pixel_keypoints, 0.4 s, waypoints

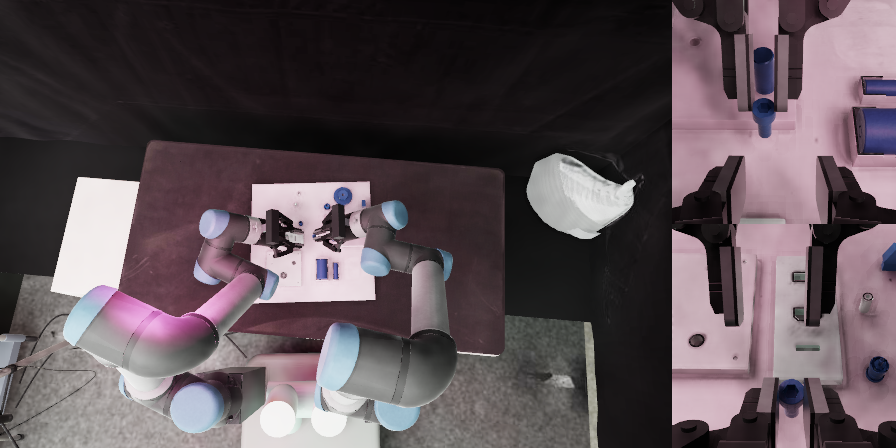R -50 33 1386, -71 20 67, -3 -97 26, 11. L -114 43 1381, 71 16 69, 3 97 -26, 31. Camera 1445, 1 -26 -97

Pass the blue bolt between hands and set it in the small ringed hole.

R509510499480526500479516498 L429513501462536501462507502
